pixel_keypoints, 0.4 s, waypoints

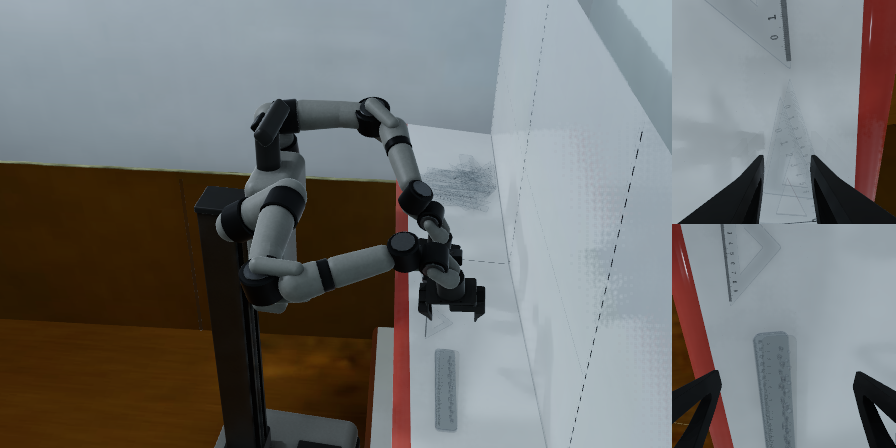R 250 196 1577, 16 67 72, 98 0 -21, 89. L 239 131 1814, -4 77 64, -97 -19 16, 32. Base. Camera 1170, 0 -83 -56

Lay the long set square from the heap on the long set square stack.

R614585500 L601530503587581503605587503 B500500500
